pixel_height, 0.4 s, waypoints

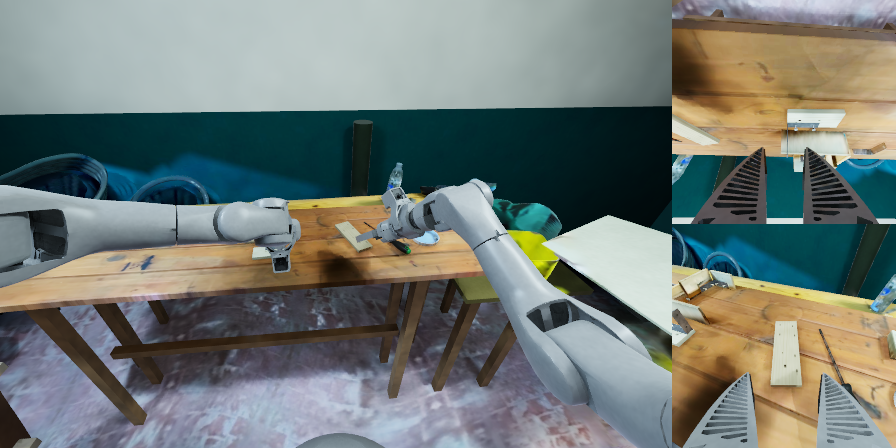R 119 511 710, -34 68 65, 89 0 46, 89. L -156 494 668, -12 65 75, -99 0 -16, 49. Base. Camera 597, 0 55 83, 100 -1 0

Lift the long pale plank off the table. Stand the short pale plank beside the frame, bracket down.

R372235086500500500501 L284238103500500500501 B516511493
